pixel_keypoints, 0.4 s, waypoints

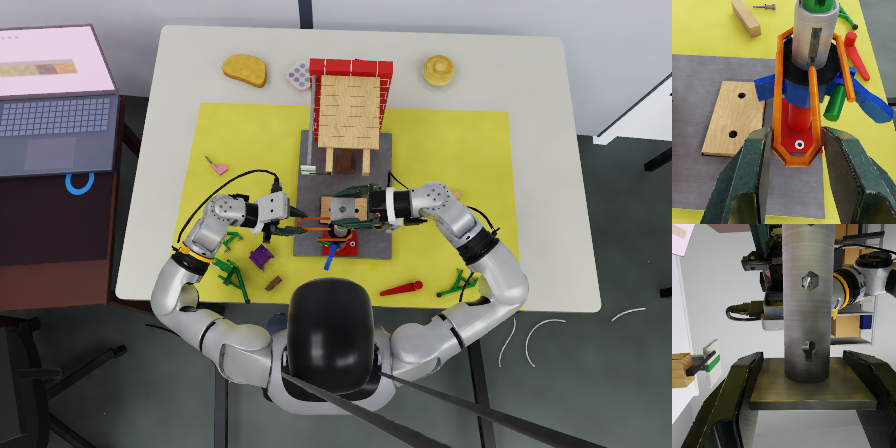R 3 -26 804, -97 7 24, 0 95 -30, 44. L -70 -2 918, 86 13 49, 3 95 -30, 28. Camera 1024, 1 -30 -96

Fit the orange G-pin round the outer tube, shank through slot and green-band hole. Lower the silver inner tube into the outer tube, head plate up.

R566476524502477516502491532 L411487500466506504466492495
